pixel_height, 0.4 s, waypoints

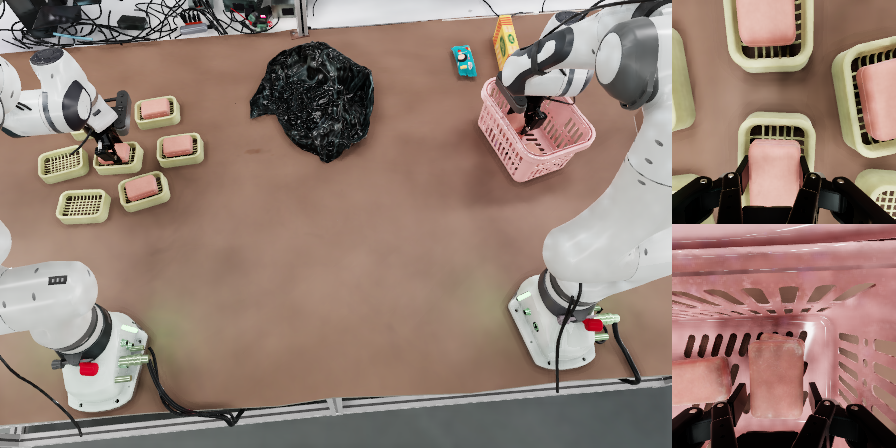R 491 1066 848, 0 100 0, -34 0 94, 69. L -636 1073 767, 0 100 0, 11 0 -99, 54. Camera 1116, -2 90 45, 100 2 0

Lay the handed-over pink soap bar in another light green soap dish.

R518122049500500500496 L118152043500500500465
